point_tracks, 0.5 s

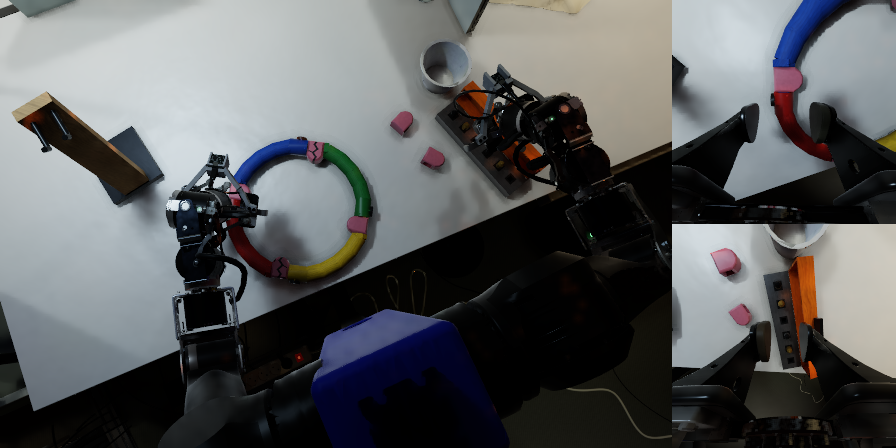R 275 -181 829, -15 -21 97, 87 -50 2, 34. L -199 -38 870, 3 -10 99, 99 14 -2, 62. Camera 919, 0 -16 -99
0: (527.3, 122.4, 0.713)
1: (477.6, 129.7, 0.829)
2: (503.9, 114.5, 0.830)
10: (209.8, 208.1, 0.751)
11: (250.9, 206.7, 0.869)
12: (207.6, 200.6, 0.871)

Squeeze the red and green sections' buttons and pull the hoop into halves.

0: (449.6, 173.9, 0.755)
1: (411.7, 166.6, 0.868)
2: (438.6, 157.5, 0.870)
10: (209.8, 208.0, 0.751)
11: (250.9, 206.6, 0.869)
12: (207.7, 200.6, 0.871)
